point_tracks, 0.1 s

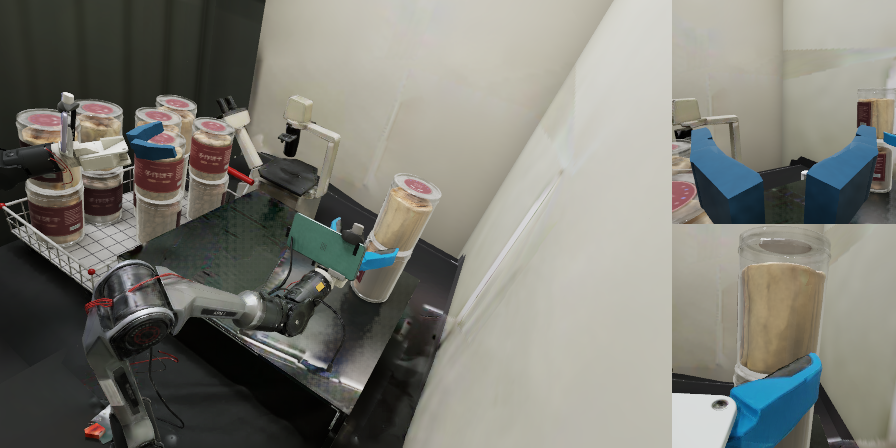R 63 30 857, 51 -47 72, 84 46 -29, 120. L -369 -184 823, 88 -30 37, 47 58 -66, 119. Camera 800, 29 -81 -51
0: (336.8, 266.9, 0.771)
1: (338.0, 222.9, 0.878)
2: (391.5, 252.2, 0.837)
10: (103.5, 151.2, 0.779)
11: (171.0, 153.5, 0.777)
12: (159.5, 125.2, 0.869)

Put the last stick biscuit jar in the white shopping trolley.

0: (344.9, 271.9, 0.776)
1: (347.5, 229.2, 0.886)
2: (399.5, 260.6, 0.841)
10: (108.4, 151.8, 0.783)
11: (175.6, 154.3, 0.780)
12: (164.0, 126.1, 0.873)
